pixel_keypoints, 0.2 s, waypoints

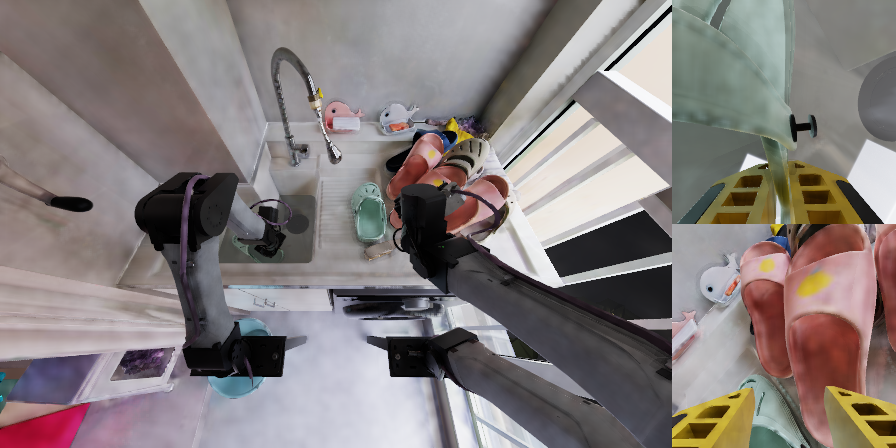R 212 -60 498, 34 -52 79, 68 71 18, 43. L -251 86 764, -18 23 96, 54 -79 29, 6. Camera 556, 0 -49 -87

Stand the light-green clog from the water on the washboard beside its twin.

R580502500572451499588481501 L433523490438527489436531494
